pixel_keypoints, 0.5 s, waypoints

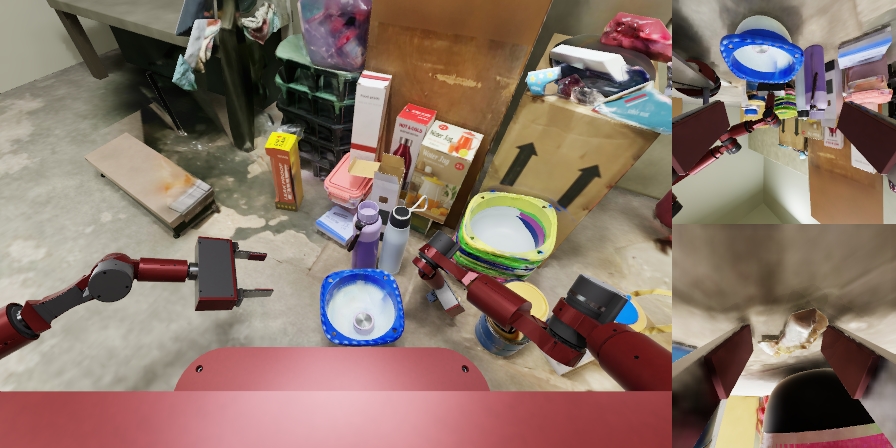R 356 227 1002, 50 43 75, -31 -73 61, 56. L -170 117 747, 85 12 52, -27 -74 61, 92. Base. Camera 928, 1 -65 -76

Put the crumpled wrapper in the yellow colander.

R603592500618622503608595497 L374571499425546500431606499 B500500500
